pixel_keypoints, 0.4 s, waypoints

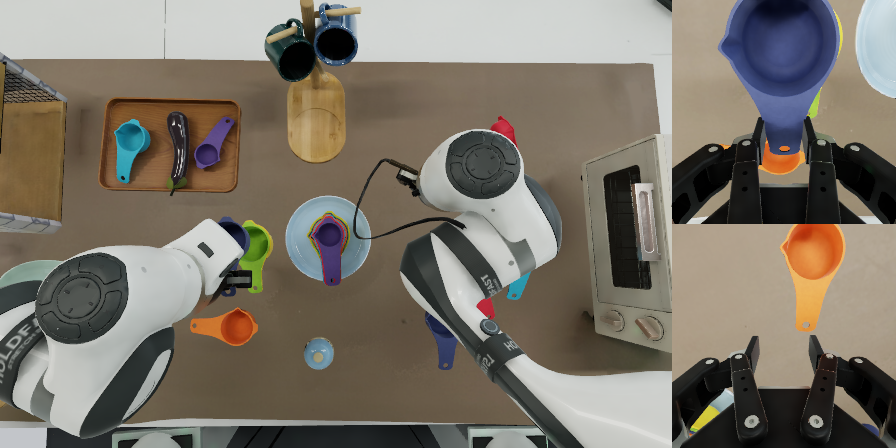R 182 -65 673, 11 -3 99, 90 43 -8, 54. L -197 96 609, 1 12 99, 100 -1 -1, 34. Camera 753, 0 -11 -99

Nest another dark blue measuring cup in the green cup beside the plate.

R622443511588440508619461512 L381581525409578521399578520
